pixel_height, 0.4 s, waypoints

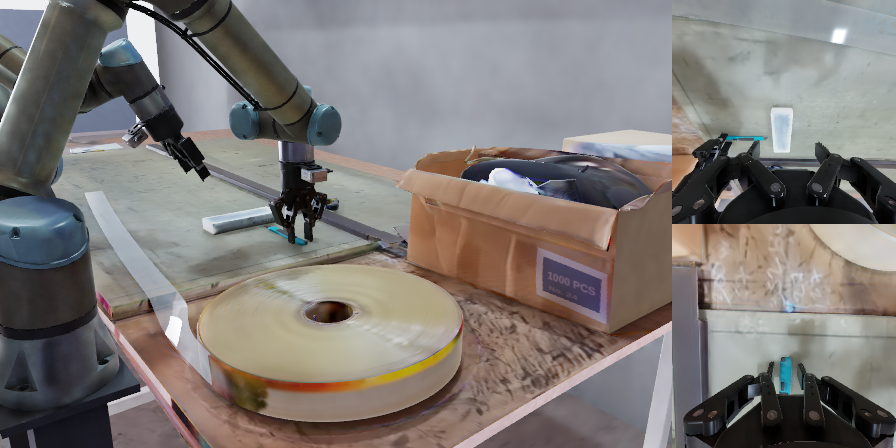R -81 404 1213, 2 100 -2, -80 0 -59, 40. L -316 280 1292, 40 86 30, -60 0 80, 88. Camera 422, 0 30 96, 100 0 0

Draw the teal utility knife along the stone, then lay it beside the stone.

R300233026500500500510 L198174142500500500499
